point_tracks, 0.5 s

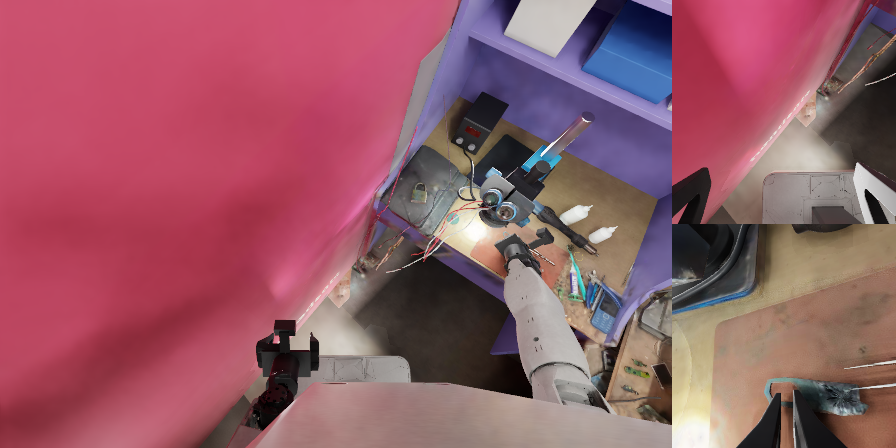R 543 46 1040, 28 -41 87, 66 74 14, 8. L -105 270 788, 0 -31 95, 100 1 0, 89. Base. Camera 992, 0 -38 -92
0: (516.9, 257.9, 0.936)
1: (506.8, 235.4, 1.038)
2: (511.9, 241.8, 1.042)
10: (284.0, 375.3, 0.673)
11: (314.7, 338.1, 0.788)
12: (268.8, 337.6, 0.788)
base: (0.000, 0.000, 0.000)

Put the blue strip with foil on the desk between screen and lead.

0: (511.6, 261.9, 0.932)
1: (506.7, 240.2, 1.032)
2: (511.1, 247.3, 1.035)
10: (284.0, 375.3, 0.673)
11: (314.7, 338.1, 0.787)
12: (268.8, 337.6, 0.788)
